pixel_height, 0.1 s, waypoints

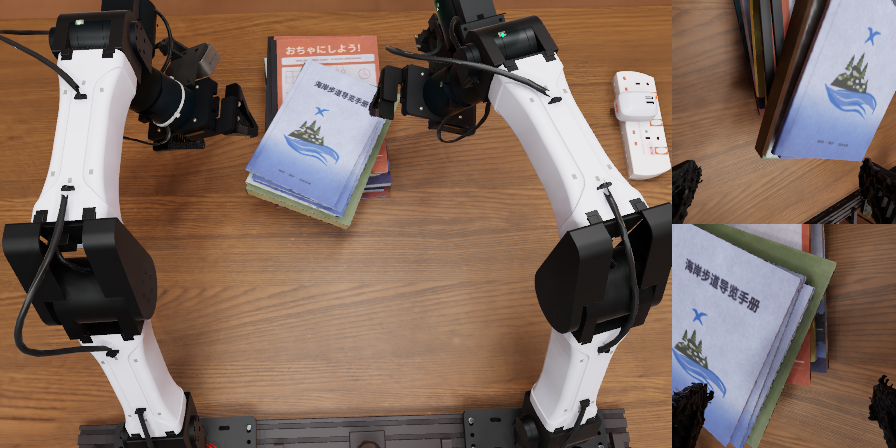R 99 716 409, -41 89 19, 91 41 2, 90. L -157 709 373, 49 87 5, 87 -49 -4, 90. Camera 897, 0 95 32, 100 0 0

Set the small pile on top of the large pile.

R401130186524453495500 L226137173473455506499
